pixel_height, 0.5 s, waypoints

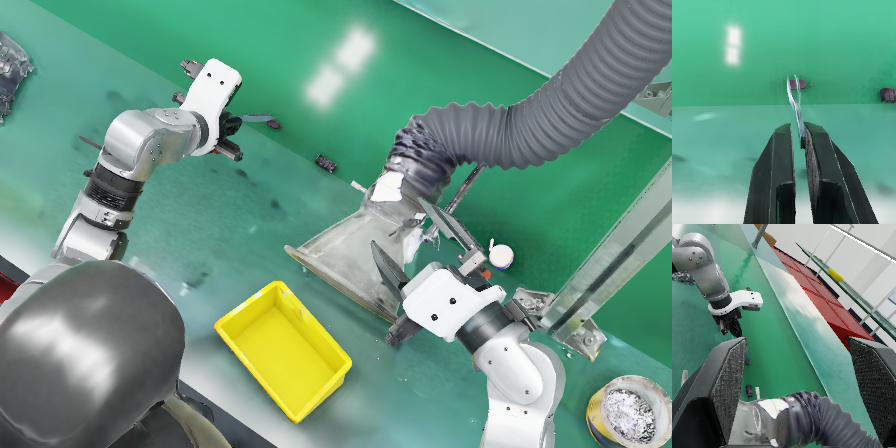R 61 619 292, -57 2 82, 69 -53 49, 56. L -139 863 577, 37 71 60, 84 3 -55, 5. Camera 964, 0 90 43, 100 0 0

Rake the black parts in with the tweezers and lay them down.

R400230344500499499501 L232128096496500499495
